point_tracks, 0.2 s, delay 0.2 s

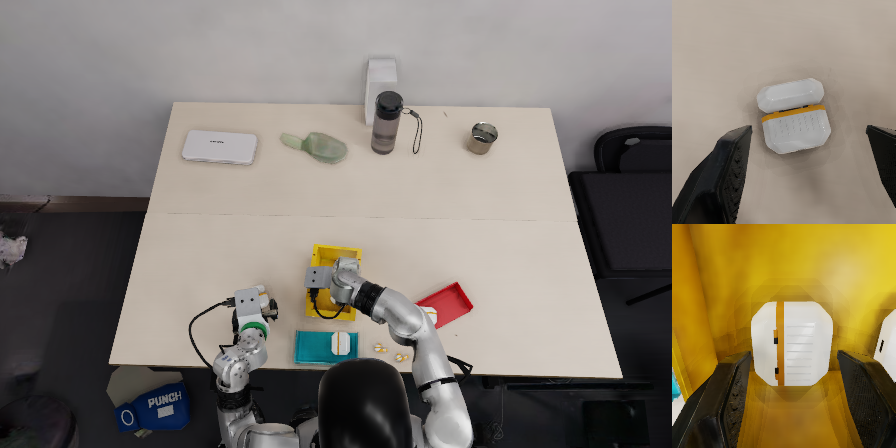R 15 170 990, -6 43 90, 13 -89 43, 49. L -186 186 948, -12 -39 92, 99 -14 7, 66. Camera 998, -1 -43 -90
0: (346.3, 278.1, 0.882)
1: (340.4, 306.8, 0.975)
2: (343.9, 279.8, 1.005)
10: (253.2, 335.6, 0.838)
11: (275.0, 300.3, 0.951)
12: (238.4, 305.8, 0.945)

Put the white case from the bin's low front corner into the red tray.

0: (346.0, 278.8, 0.881)
1: (339.8, 307.3, 0.975)
2: (343.3, 280.6, 1.004)
10: (253.2, 335.6, 0.838)
11: (275.1, 300.2, 0.951)
12: (238.3, 305.9, 0.945)
